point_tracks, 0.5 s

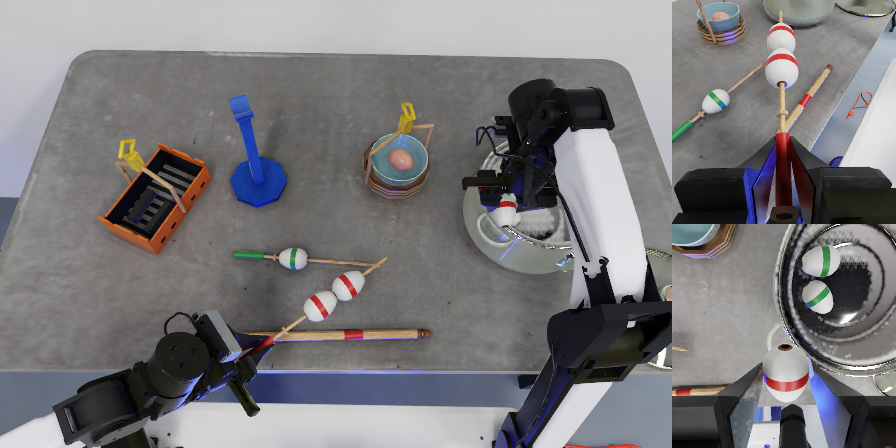R 271 -26 757, 0 42 91, 100 2 -1, 41. L -110 184 713, 63 -14 77, 59 72 -36, 13. Camera 852, 2 -45 -89
0: (531.3, 168.6, 0.649)
1: (484.6, 207.4, 0.758)
2: (522.5, 208.1, 0.757)
10: (196.7, 375.0, 0.621)
11: (269.8, 353.6, 0.707)
12: (258.3, 336.1, 0.719)

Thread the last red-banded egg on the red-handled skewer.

0: (532.1, 167.3, 0.647)
1: (497.6, 205.6, 0.757)
2: (510.0, 205.9, 0.756)
10: (196.6, 375.1, 0.621)
11: (267.5, 350.3, 0.709)
12: (260.5, 339.6, 0.717)
